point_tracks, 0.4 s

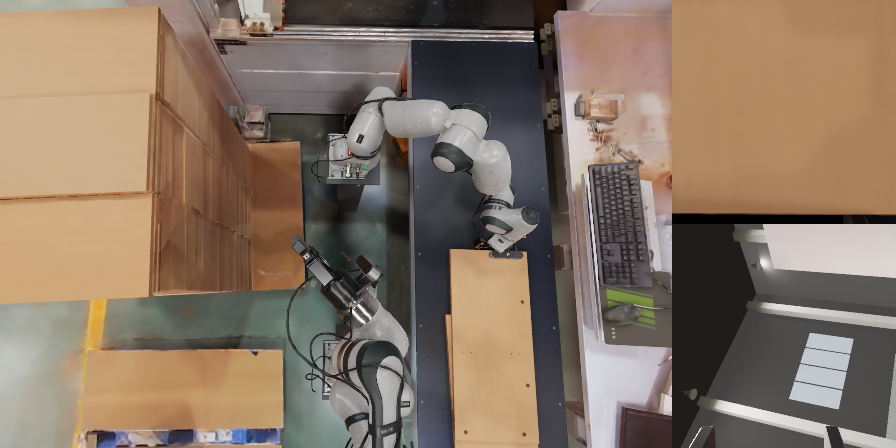R -83 41 751, -65 -73 -21, -15 -14 98, 60. L 651 106 1511, -3 39 92, -100 -4 -1, 84. Camera 1513, 0 -15 -99
0: (333.7, 282.0, 0.775)
1: (298.0, 246.8, 0.712)
2: (296.4, 239.7, 0.790)
10: (499.5, 238.9, 1.401)
11: (474.7, 248.1, 1.510)
12: (498.8, 249.1, 1.512)

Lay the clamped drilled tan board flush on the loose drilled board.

0: (309.5, 298.3, 0.751)
1: (273.2, 259.5, 0.692)
2: (276.7, 250.6, 0.771)
10: (500.7, 247.8, 1.403)
11: (476.4, 256.6, 1.513)
12: (500.3, 257.2, 1.514)
